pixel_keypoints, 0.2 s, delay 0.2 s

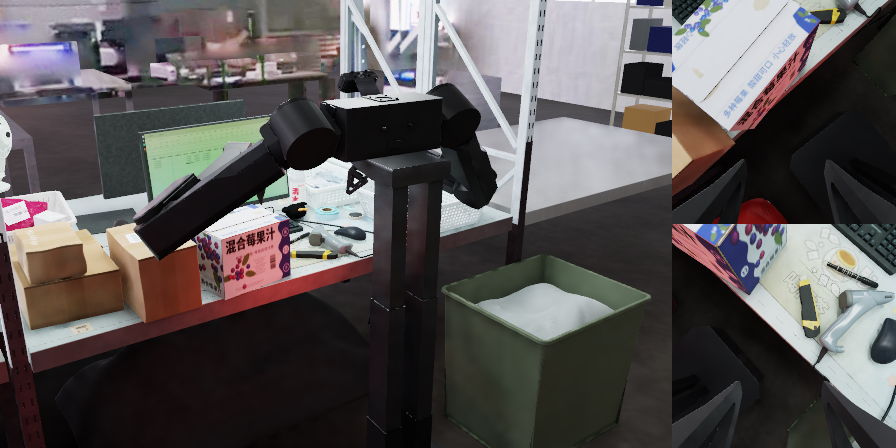R 48 -112 2065, -47 79 39, 20 -34 92, 63. L -231 -65 1797, 6 64 76, 99 5 -11, 59. Base. Camera 876, 0 -94 -34

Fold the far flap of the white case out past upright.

R534398500513453498518439502 L407416500430465500399463500 B515513493
